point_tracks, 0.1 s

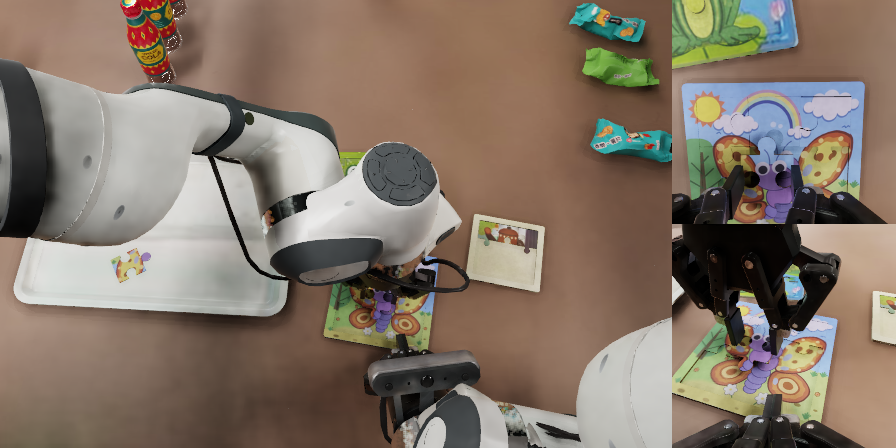R 93 170 847, -7 -42 90, 99 -10 4, 0. L 63 99 875, 2 42 91, 98 16 -9, 41. Camera 861, -1 -42 -91
0: (419.4, 405.2, 0.739)
1: (395.2, 346.6, 0.847)
2: (409.4, 345.1, 0.848)
10: (384.0, 261.9, 0.767)
11: (400.3, 296.0, 0.873)
12: (358.6, 288.7, 0.878)

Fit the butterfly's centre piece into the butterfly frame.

0: (421.0, 409.7, 0.753)
1: (398.6, 351.8, 0.862)
2: (412.6, 350.5, 0.862)
10: (388.1, 262.4, 0.772)
11: (390.1, 294.0, 0.880)
12: (376.0, 291.6, 0.882)
